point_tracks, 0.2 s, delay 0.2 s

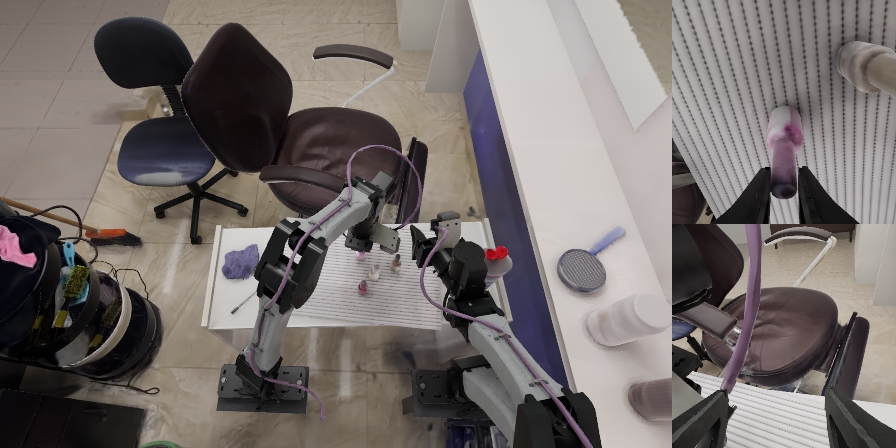R 208 9 869, -26 -67 69, 96 -16 21, 52. L 66 55 985, 2 48 88, -27 85 -45, 15. Camera 974, -2 -48 -88
0: (448.8, 266.2, 0.786)
1: (410.5, 230.4, 0.862)
2: (438.4, 225.4, 0.877)
10: (362.6, 223.0, 0.880)
11: (359.3, 250.3, 0.977)
12: (362.4, 238.9, 0.993)

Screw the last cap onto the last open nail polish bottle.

0: (448.7, 266.2, 0.786)
1: (410.4, 230.4, 0.862)
2: (438.6, 225.4, 0.877)
10: (361.8, 226.2, 0.892)
11: (356.7, 249.3, 0.995)
12: (362.7, 245.5, 1.000)
